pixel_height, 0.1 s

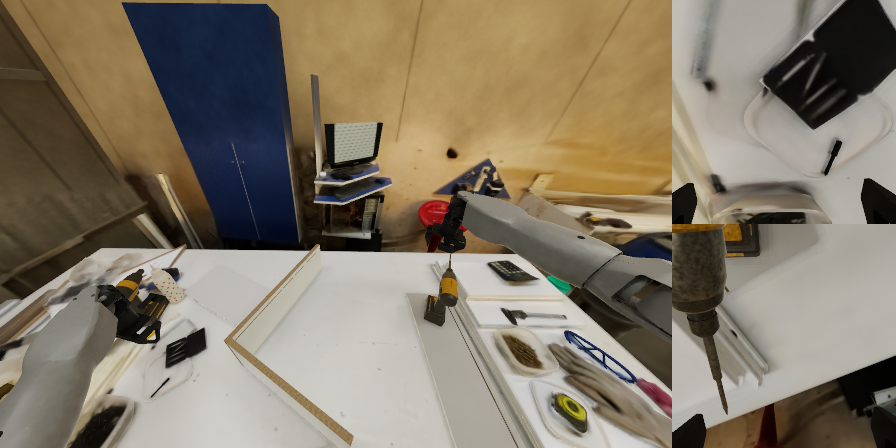R 424 515 568, 5 99 10, -88 -1 47, 89. L -633 667 292, 0 100 0, 98 1 -20, 89. Base. Camera 821, 0 58 82, 100 0 0

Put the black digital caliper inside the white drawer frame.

R440247306500501501501 L144337154500500500499 B500500500
